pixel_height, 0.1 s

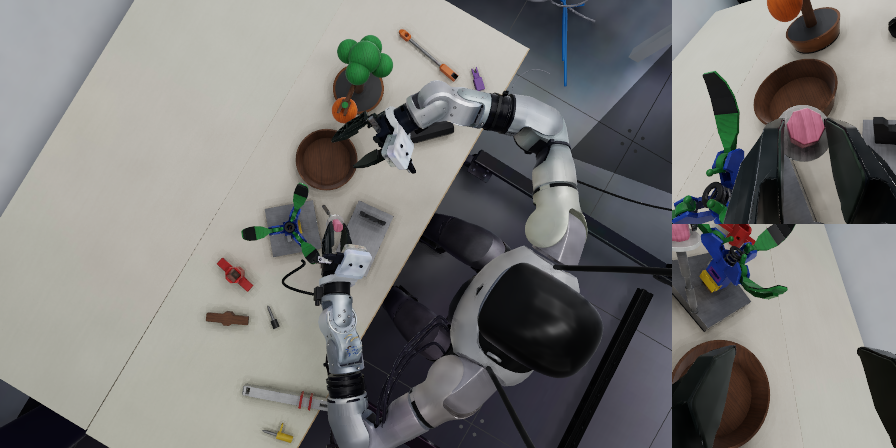R 26 897 161, -82 40 -41, -57 -64 51, 69. L 4 949 25, 2 36 93, 92 37 -16, 19. Camera 1083, 0 100 4, 100 0 0

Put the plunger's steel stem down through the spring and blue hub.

R339162196501500488501 L329236144491504495488
